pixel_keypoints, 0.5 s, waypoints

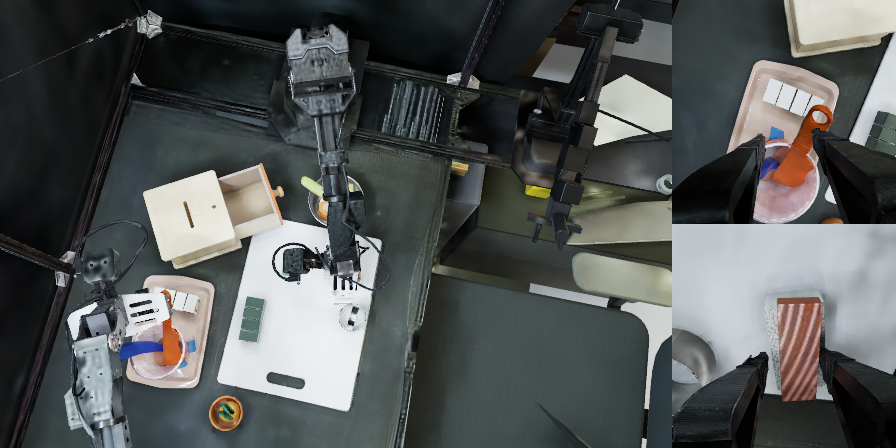R 16 102 1258, -1 26 97, 1 -97 26, 32. L -344 131 1038, -8 -19 98, 97 -22 4, 29. Camera 1286, 1 -25 -97

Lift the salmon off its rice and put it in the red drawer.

R510556509509583511508560507 L276657483312609484281620484
